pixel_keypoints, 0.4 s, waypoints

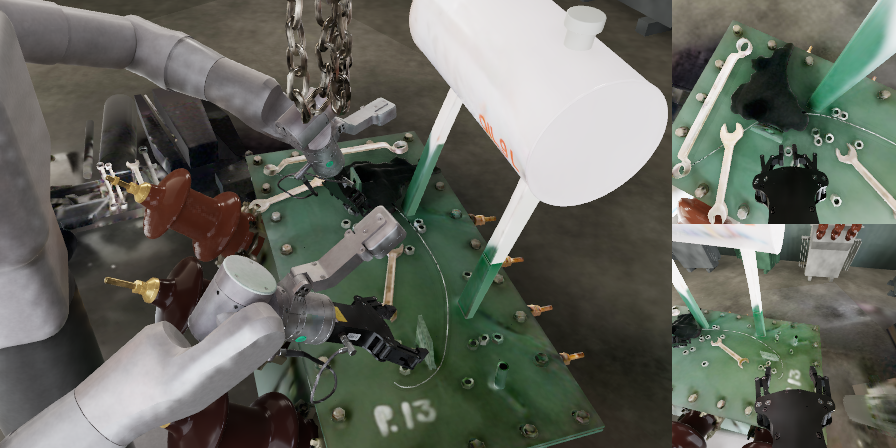R 80 135 840, 73 21 65, 44 58 -68, 70. L 30 -33 1238, 30 49 82, 68 49 -55, 16. Camera 812, 0 -75 -66

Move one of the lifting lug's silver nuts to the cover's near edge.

L494407485519466489512459482
